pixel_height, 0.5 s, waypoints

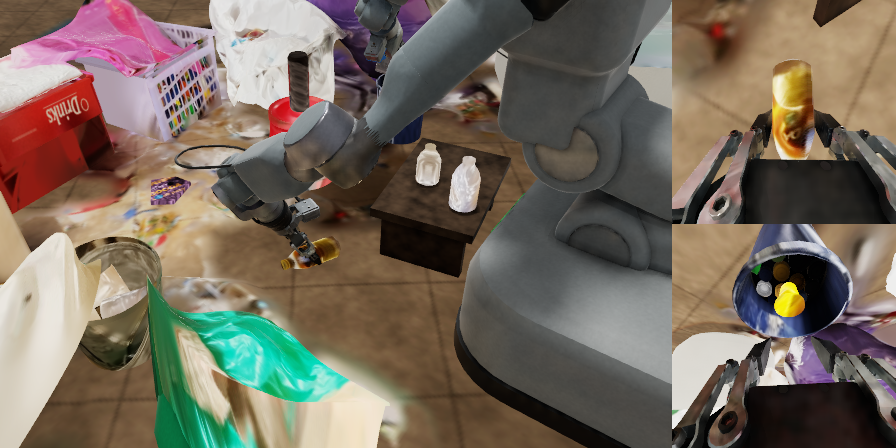R 197 735 1684, 34 75 57, -86 0 51, 58. L -53 921 1081, 43 87 25, 50 0 -87, 51. Camera 928, 0 61 79, 100 0 0

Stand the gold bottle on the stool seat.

R405068194500500500501 L314233072504510511460
